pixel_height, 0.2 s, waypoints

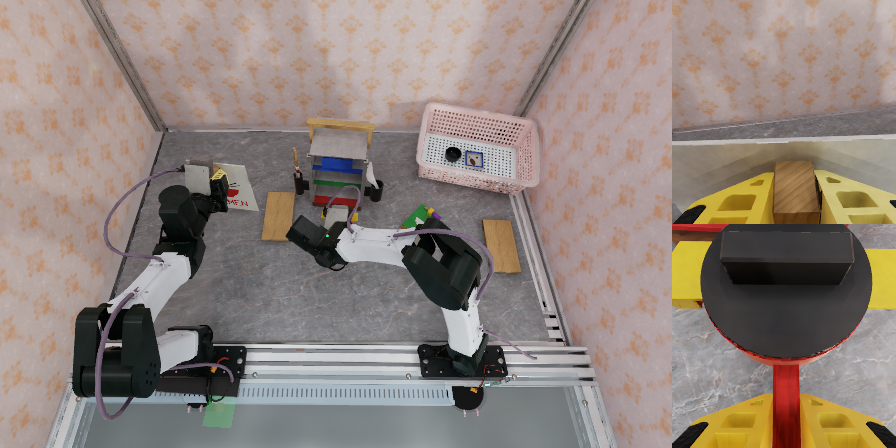R 9 884 470, 13 77 62, 99 -7 -12, 12. L -283 709 551, 13 15 98, 99 0 -13, 18. Camera 939, 1 86 50, 100 -1 0

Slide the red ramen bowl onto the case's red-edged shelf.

R331232063501499508488 L215174230500500500482
